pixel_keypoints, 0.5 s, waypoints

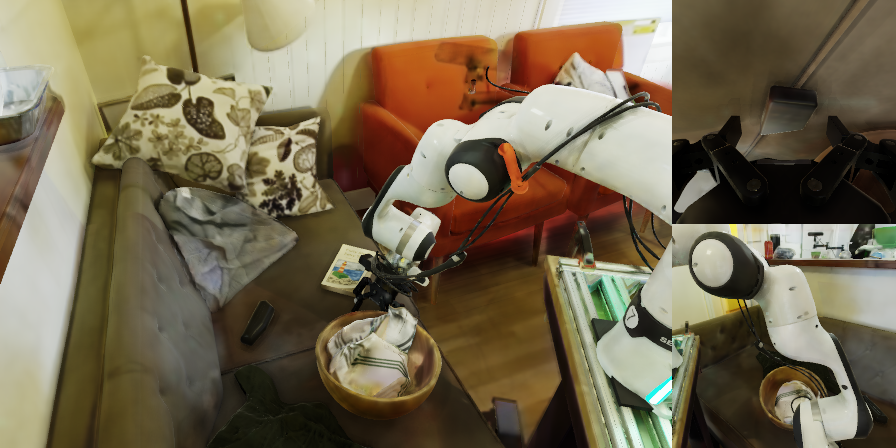R 79 270 1192, -48 86 15, 65 47 -59, 84. Camera 678, 0 -79 -61

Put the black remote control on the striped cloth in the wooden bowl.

R547596503515637502541669500
